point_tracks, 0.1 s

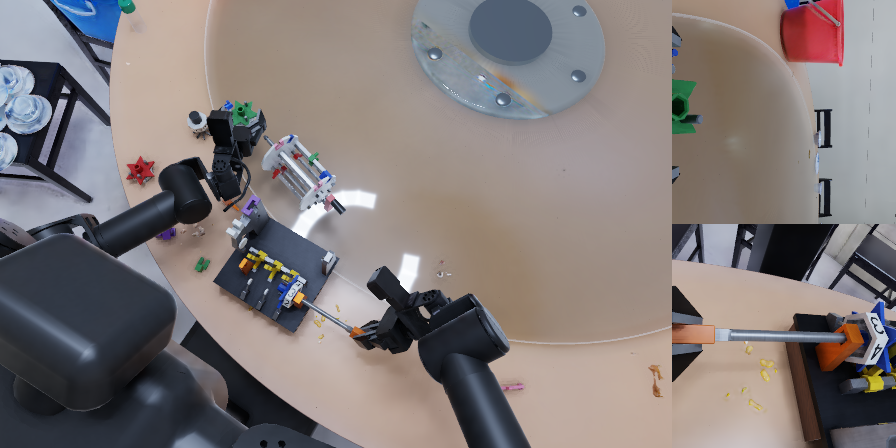R 58 237 866, -64 36 68, 44 -55 71, 14. L -230 -275 1011, 6 -85 53, 100 6 -2, 83. Camera 1010, 0 -30 -95
0: (406.4, 325.7, 0.784)
1: (360.2, 343.0, 0.854)
2: (366.6, 330.9, 0.878)
10: (232.8, 148.4, 0.948)
11: (263.2, 113.0, 1.010)
12: (221.6, 110.5, 1.012)

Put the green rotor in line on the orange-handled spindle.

0: (406.3, 325.6, 0.784)
1: (361.4, 340.4, 0.859)
2: (365.2, 333.3, 0.873)
10: (232.5, 146.7, 0.933)
11: (259.3, 108.0, 0.982)
12: (234.5, 104.9, 0.988)
